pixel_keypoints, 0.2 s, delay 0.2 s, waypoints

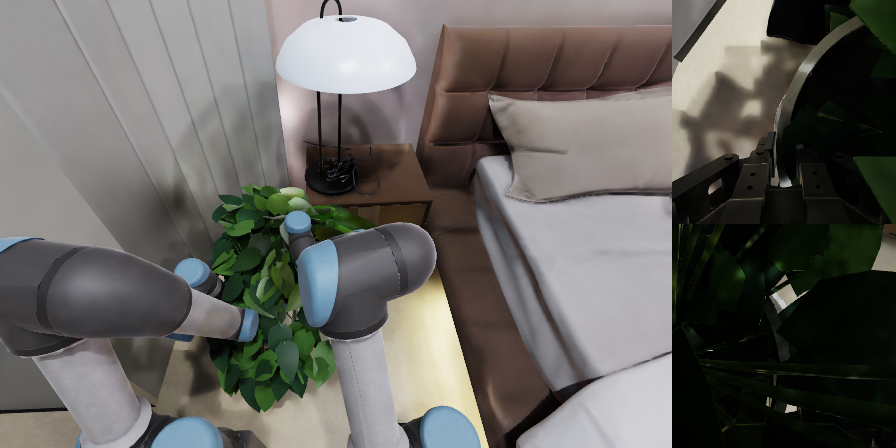R -149 179 1118, -14 64 75, 91 -22 36, 13. L -367 248 1055, -2 45 89, 91 -36 20, 13. Camera 1187, 0 -68 -73

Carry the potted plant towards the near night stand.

R469542508465573510470570506 L389592512403605509397608512
